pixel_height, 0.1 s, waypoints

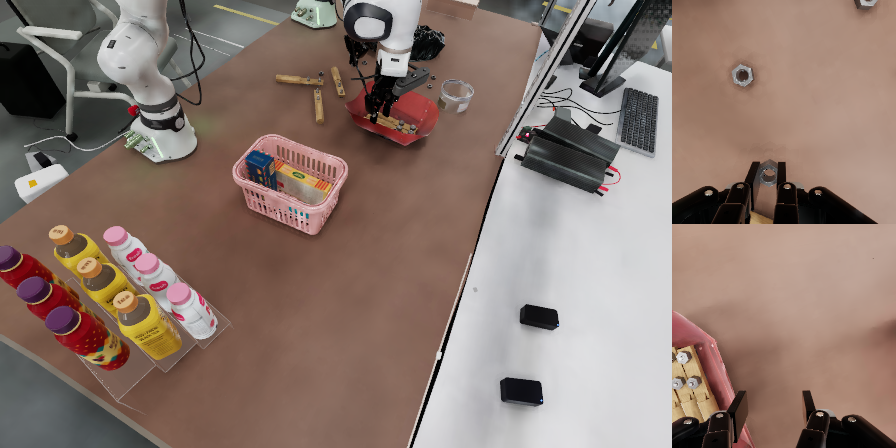R 174 673 906, -1 100 0, -74 -1 -67, 50. L 125 803 1436, 0 100 -1, 57 -1 -82, 19. Camera 852, 5 80 59, 100 -6 0

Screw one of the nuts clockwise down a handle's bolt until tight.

R380116179500500500501 L351060083501463500481
